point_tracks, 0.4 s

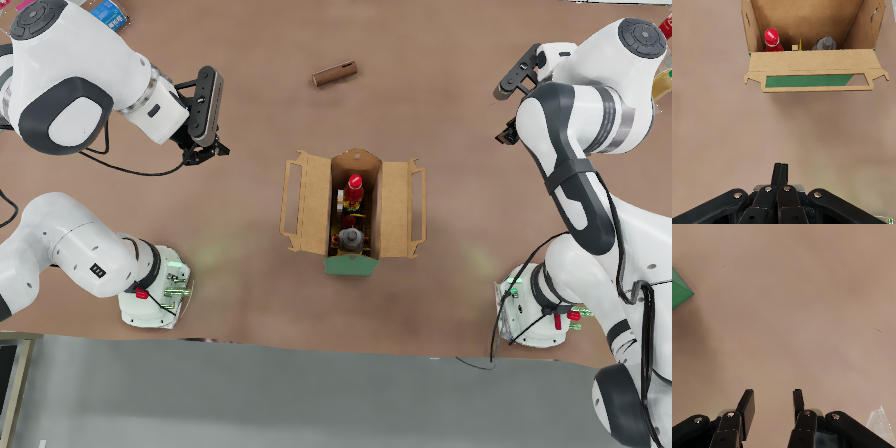R 383 -206 877, -7 12 99, 64 -76 14, 38. L -223 -143 764, 34 26 90, -5 96 -26, 0. Camera 1114, 1 -26 -96
0: (539.5, 109.0, 0.758)
1: (500.5, 140.7, 0.873)
2: (515.5, 121.9, 0.881)
10: (177.8, 118.9, 0.655)
11: (220.4, 154.8, 0.761)
12: (221.7, 145.4, 0.766)

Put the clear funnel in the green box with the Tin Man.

0: (581.5, 130.0, 0.844)
1: (539.3, 150.1, 0.962)
2: (561.8, 144.0, 0.964)
10: (177.8, 118.8, 0.655)
11: (220.4, 154.9, 0.761)
12: (221.8, 145.3, 0.766)
